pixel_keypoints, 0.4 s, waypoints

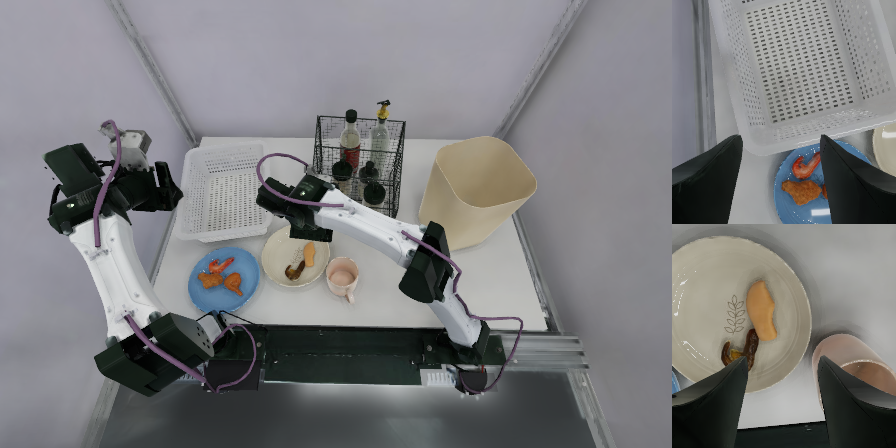R -55 25 782, 8 3 100, 99 11 -9, 50. L -389 -75 686, 8 -42 90, 100 7 -6, 56. Camera 837, -1 -51 -86

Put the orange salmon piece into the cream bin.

R460528559458527550480530551 L295481500347453501317450500
